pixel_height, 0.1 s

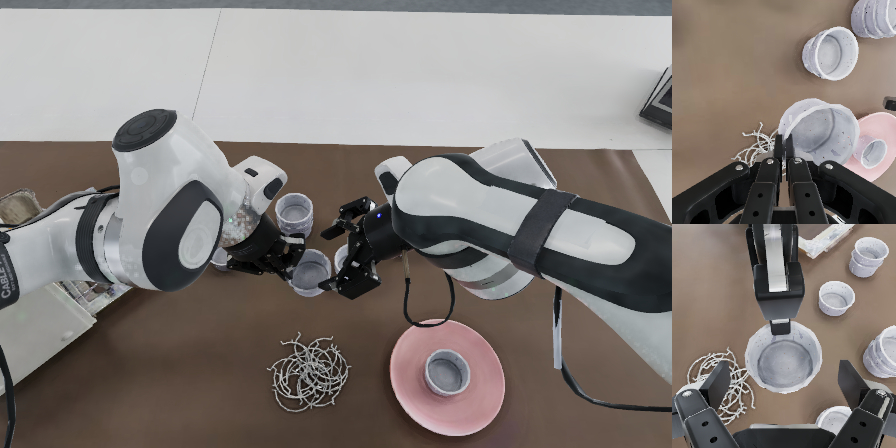R -11 595 334, -71 70 2, 2 0 100, 88. L -71 624 331, 33 94 4, 94 -33 7, 5. Camera 792, 1 83 56, 100 -2 0

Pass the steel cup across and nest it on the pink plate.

R325262198500500500500 L285273166499500500495
